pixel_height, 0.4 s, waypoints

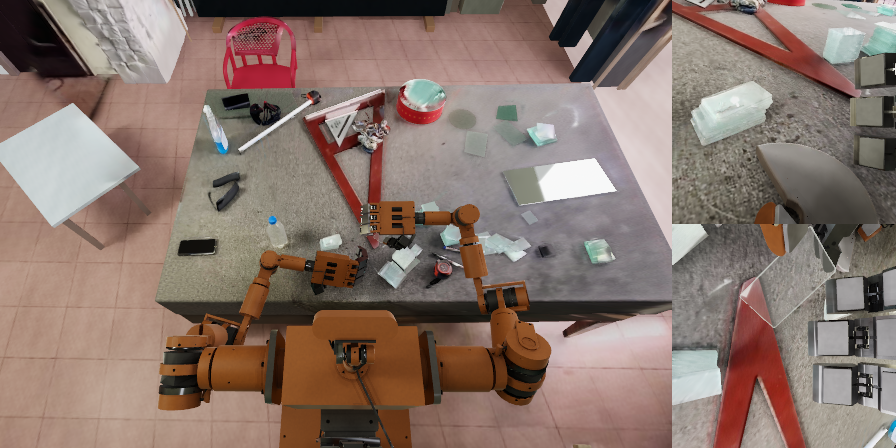R 162 1213 626, 10 97 21, 62 11 -78, 33, tips -134 -52 132, -145 -104 127, -108 -120 125, -85 -144 112. L -6 1339 549, -18 71 68, 81 -28 51, 78, tips -132 52 135, -171 140 127, -146 168 126, -119 192 115. Camera 1374, -1 87 49, 100 1 0

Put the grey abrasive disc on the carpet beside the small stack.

R380236159500500500499t500500500i500500501m500500500r501501500 L337267032500500499499t500500500i500500500m500500500r500500500
